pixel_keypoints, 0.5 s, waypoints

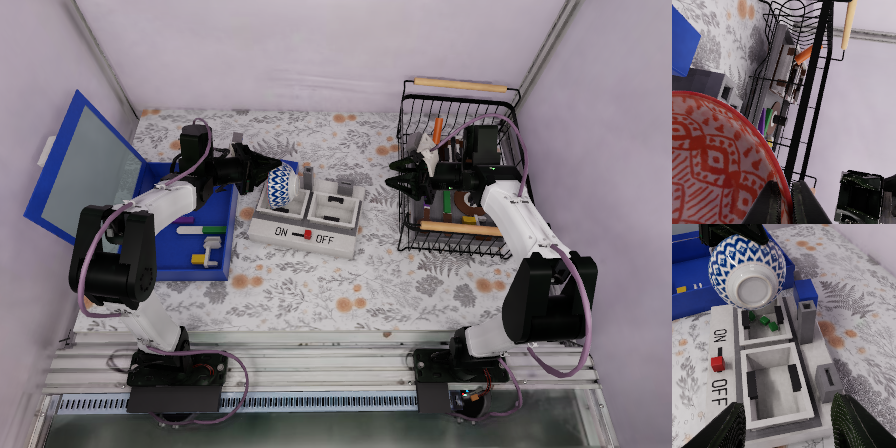R 125 -104 859, -87 -9 49, 35 -80 49, 37. L -139 -136 924, 84 -20 50, 26 -65 -71, 6. Camera 937, 4 -50 -87

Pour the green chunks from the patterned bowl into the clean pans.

R614429500554443498562411501 L409440428457431463453438457
